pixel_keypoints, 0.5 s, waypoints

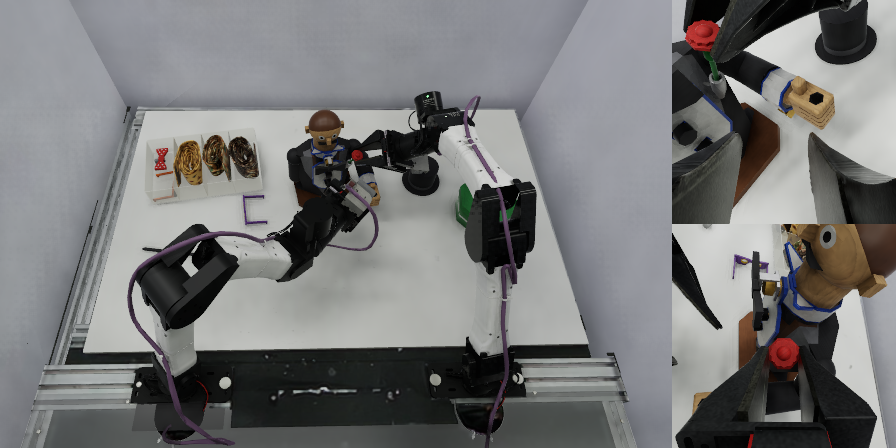R 59 -157 1004, -75 16 65, -9 -99 14, 25. L 38 -65 992, 55 -64 53, 77 64 -3, 49. Camera 962, 3 -50 -87

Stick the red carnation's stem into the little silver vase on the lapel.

R567379511524407512523395508 L487509500529474500504443500
